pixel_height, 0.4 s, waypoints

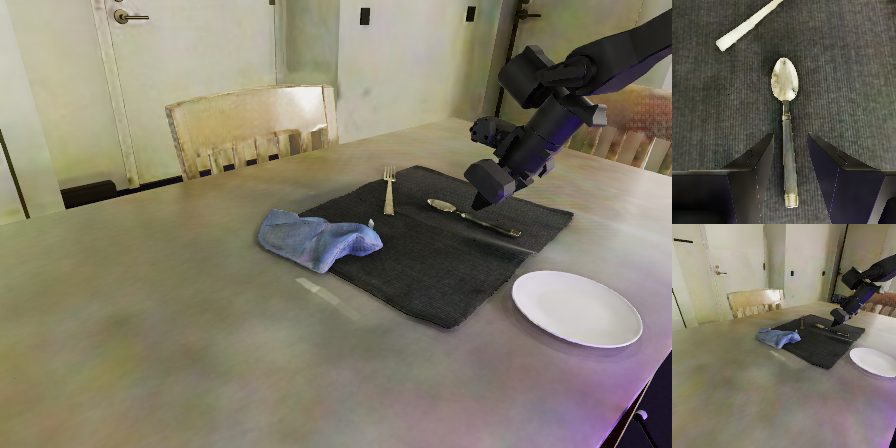R 246 289 629, -33 89 32, 70 1 71, 31. Camera 331, 2 47 88, 100 -3 0

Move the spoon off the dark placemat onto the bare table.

R478216014500497500500
